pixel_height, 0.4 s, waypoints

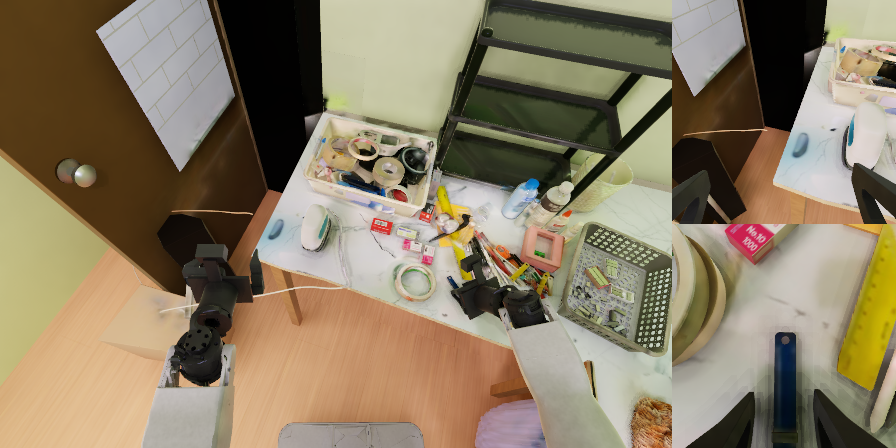R 327 819 308, -25 82 51, 90 0 44, 35. L -200 587 292, -3 33 94, 100 3 2, 89. Base. Camera 835, 1 85 53, 100 -1 0

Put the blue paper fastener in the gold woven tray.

R459290013500500500501 L232255248500500500499 B500500500
